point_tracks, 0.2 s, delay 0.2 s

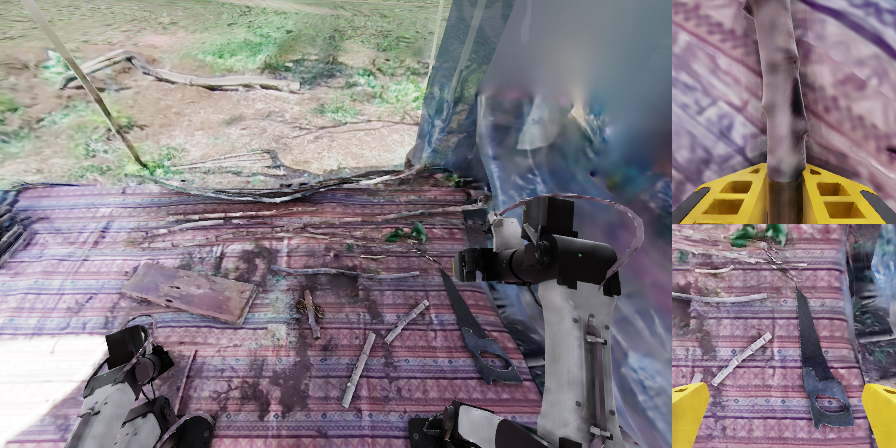R 319 93 613, 0 18 98, 100 1 0, 94. L -484 372 773, -30 29 91, 78 -47 40, 15. Camera 838, 0 -64 -77
0: (520.9, 265.1, 0.495)
1: (458.6, 267.3, 0.613)
2: (512.0, 267.5, 0.613)
10: (142.7, 369.9, 0.664)
11: (163.6, 357.6, 0.780)
12: (150.0, 366.3, 0.766)

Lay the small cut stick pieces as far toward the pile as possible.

0: (520.9, 265.1, 0.495)
1: (458.6, 267.2, 0.613)
2: (512.0, 267.5, 0.613)
10: (117.9, 350.9, 0.621)
11: (139.7, 341.6, 0.735)
12: (131.2, 346.3, 0.726)
